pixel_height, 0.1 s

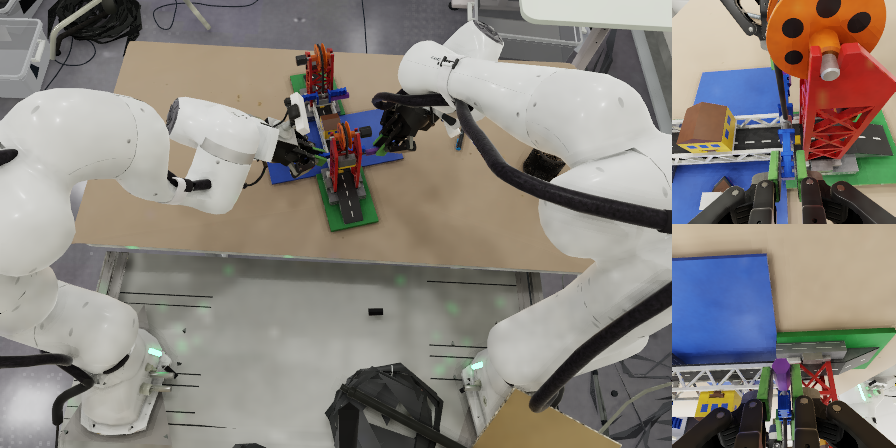R 123 968 672, -48 87 -12, 24 0 -97, 15. L -15 961 639, 75 63 19, 24 1 -97, 12. Camera 1051, 2 90 44, 100 -2 0

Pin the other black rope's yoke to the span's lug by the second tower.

R378147084500500500485 L319157089500500500488
